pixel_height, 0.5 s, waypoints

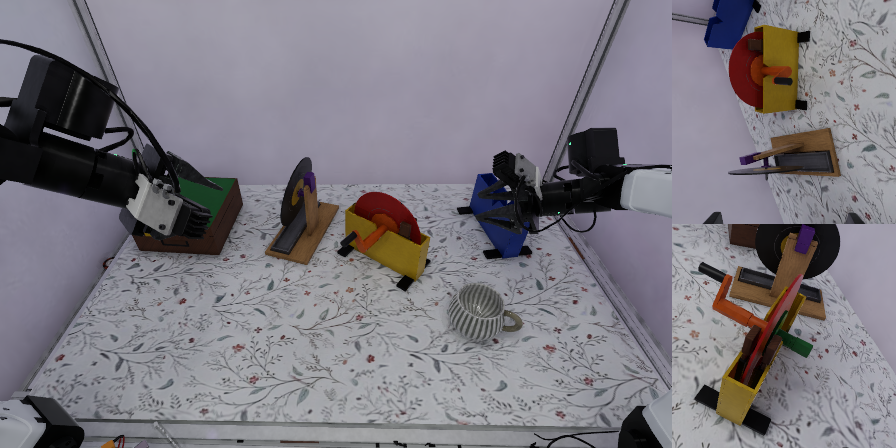R 266 441 557, -81 43 40, 28 -32 91, 49. L -184 312 405, 66 64 39, -41 74 -53, 55. Camera 654, -1 65 76, 100 2 0

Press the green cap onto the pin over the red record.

R482208211494498505501 L206206341501500500501
